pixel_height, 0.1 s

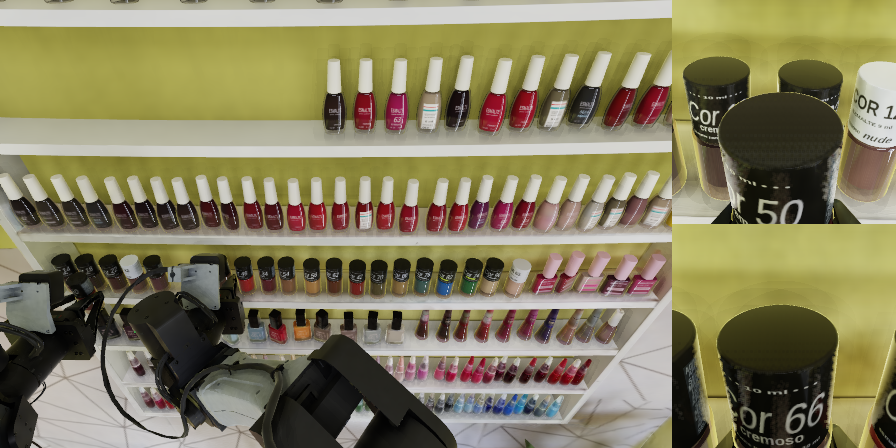R -197 481 436, 2 17 99, 100 -2 -2, 27. L -389 455 379, 3 18 98, 100 -2 -3, 28. Camera 505, -1 63 77, 100 1 0

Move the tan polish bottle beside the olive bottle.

R218279047501500501493 L086300051500500500489
